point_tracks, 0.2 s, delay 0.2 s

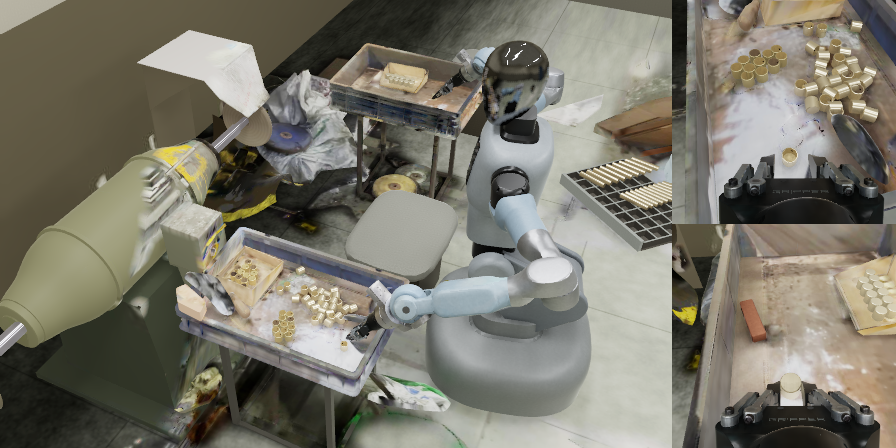R 413 -534 3022, -58 35 73, 50 -55 66, 22. L 46 309 2034, -46 38 80, 64 -49 59, 38. Camera 1629, 0 -77 -64
0: (455.0, 82.1, 2.934)
1: (432.8, 98.6, 3.008)
2: (436.9, 94.2, 3.036)
10: (373.6, 322.3, 1.937)
11: (358.5, 327.8, 2.051)
12: (345.8, 339.7, 2.017)

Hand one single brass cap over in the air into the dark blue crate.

0: (453.9, 87.1, 2.949)
1: (432.9, 103.3, 3.028)
2: (436.1, 100.0, 3.048)
10: (370.9, 326.7, 1.958)
11: (357.8, 334.4, 2.071)
12: (345.3, 346.6, 2.036)
